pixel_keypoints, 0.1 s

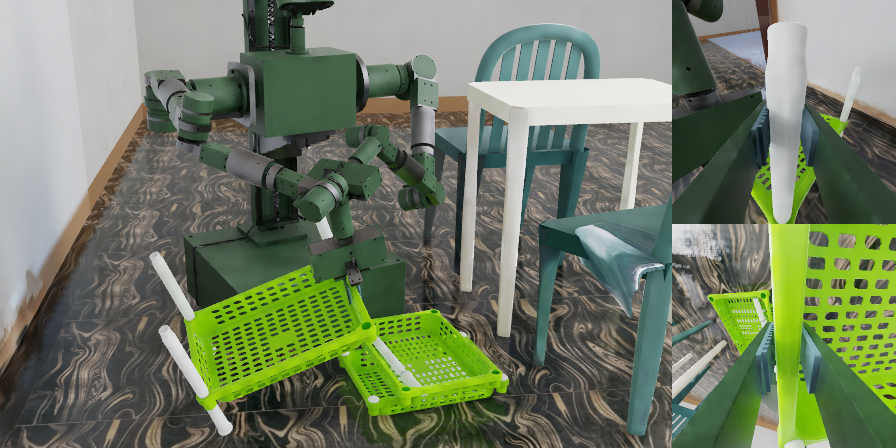R 39 151 1658, 15 79 59, -95 27 -13, 19. L -43 -26 1656, -52 63 -57, -81 -17 56, 22. Camera 1111, 0 -94 -34

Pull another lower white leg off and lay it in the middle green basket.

R511541501523604500514608502 L509424498475473495483475502
